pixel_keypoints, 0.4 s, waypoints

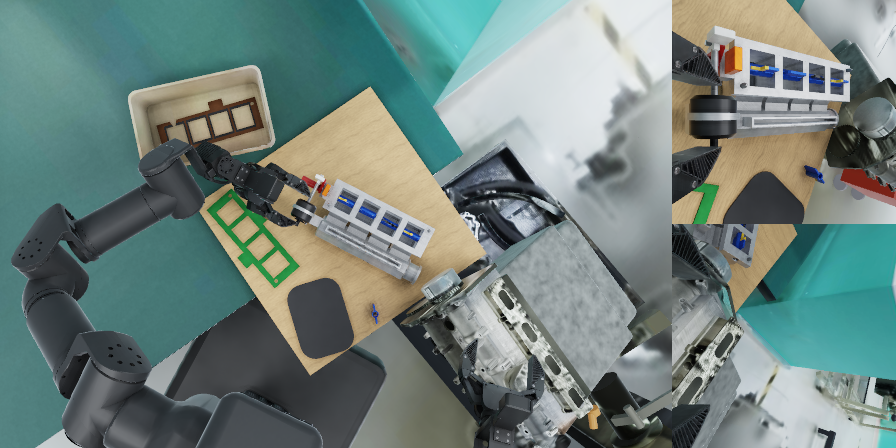R 331 228 1251, 24 -76 60, 96 27 -4, 108. L -80 -35 1396, 63 36 69, -46 89 -5, 61. Camera 1532, 0 -5 -100

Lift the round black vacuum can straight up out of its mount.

L424443502456498501471454501
